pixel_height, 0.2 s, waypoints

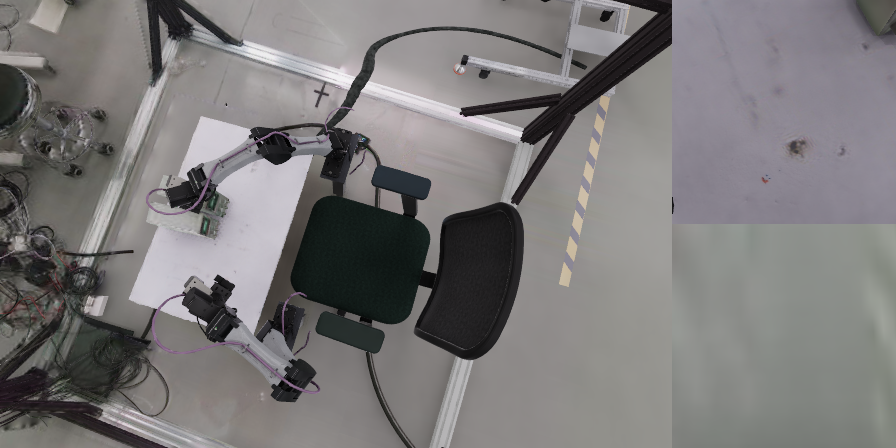R -526 1262 311, -48 87 13, 29 1 96, 77. L -420 1182 -31, -46 82 34, 60 0 80, 89. Camera 1391, -1 99 16, 100 1 0

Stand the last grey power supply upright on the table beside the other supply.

R195196116501500497459 L210291208500500500501
